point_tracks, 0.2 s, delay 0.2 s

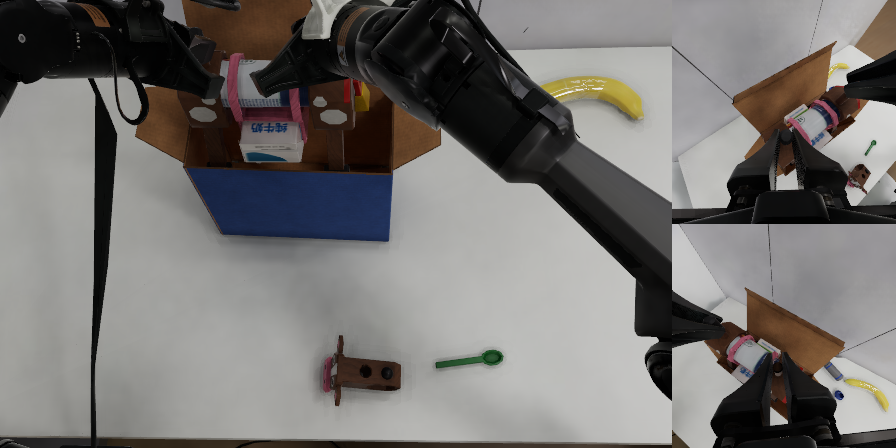R -24 -182 610, -37 -33 87, 84 -52 16, 12. L -138 -176 631, 44 -22 87, 80 54 -27, 16. Camera 851, -5 -40 -92
0: (362.1, 42.2, 0.506)
1: (296.8, 39.6, 0.608)
2: (324.9, 23.8, 0.613)
10: (103.4, 41.2, 0.527)
11: (209.0, 53.3, 0.627)
12: (182.0, 36.5, 0.636)

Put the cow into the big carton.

0: (362.4, 70.0, 0.535)
1: (302.9, 58.0, 0.636)
2: (320.0, 48.6, 0.640)
10: (117.9, 71.9, 0.559)
11: (209.8, 72.7, 0.661)
12: (195.2, 63.3, 0.666)
